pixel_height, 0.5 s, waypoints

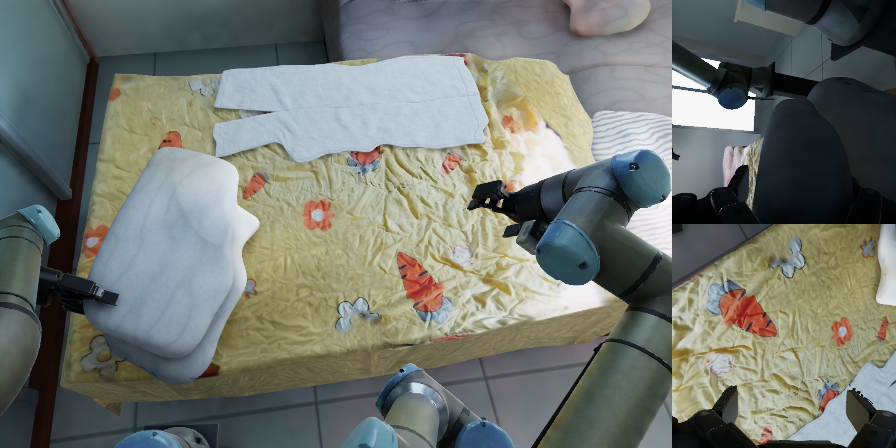R 312 761 413, -31 90 29, -83 -41 38, 88. L -434 943 292, 92 35 -18, -37 93 -7, 71. Camera 1125, 3 89 46, 100 -3 0

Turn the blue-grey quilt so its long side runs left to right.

R458216317456539543500 L085294183498536499461
